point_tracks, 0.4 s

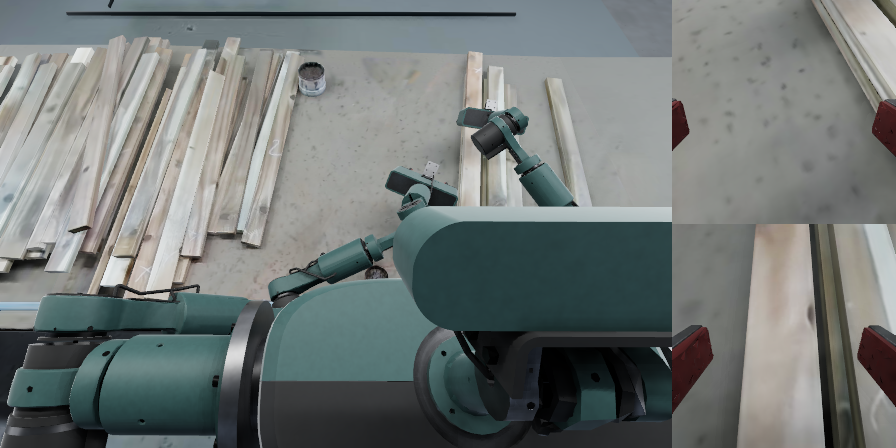R 419 -297 924, 15 -28 95, 98 20 -10, 68. L 234 -116 813, 35 -32 88, 89 41 -21, 86. Camera 759, 0 -45 -89
0: (492.0, 121.4, 0.810)
1: (463.7, 120.1, 0.928)
2: (494.5, 125.0, 0.919)
10: (421.5, 189.9, 0.707)
11: (446.6, 187.1, 0.802)
12: (407.7, 171.4, 0.823)

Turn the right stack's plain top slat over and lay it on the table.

0: (489.6, 123.0, 0.822)
1: (462.3, 121.6, 0.940)
2: (492.3, 126.6, 0.931)
10: (421.5, 189.9, 0.707)
11: (446.6, 187.2, 0.802)
12: (407.7, 171.5, 0.823)
